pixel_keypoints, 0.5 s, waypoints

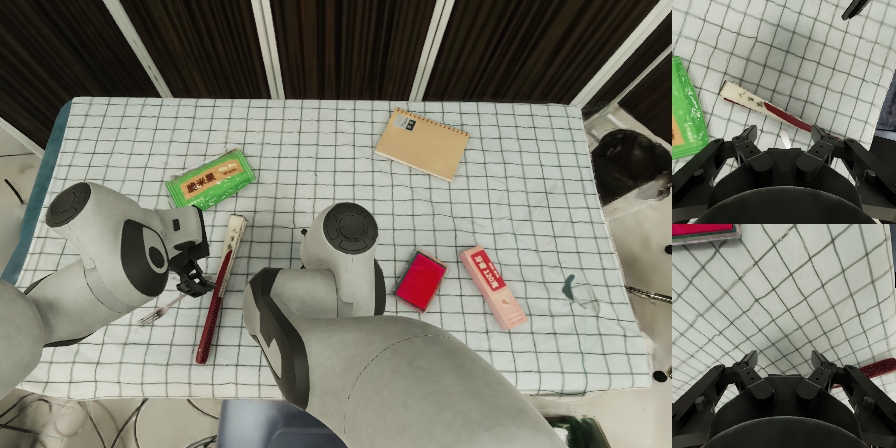R -47 85 772, -20 25 95, -60 74 -32, 85. L -267 87 780, 23 34 91, 30 87 -40, 85. Camera 834, 1 -37 -93

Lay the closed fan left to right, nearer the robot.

R532558486534546488500602489 L336549490379602497359539492
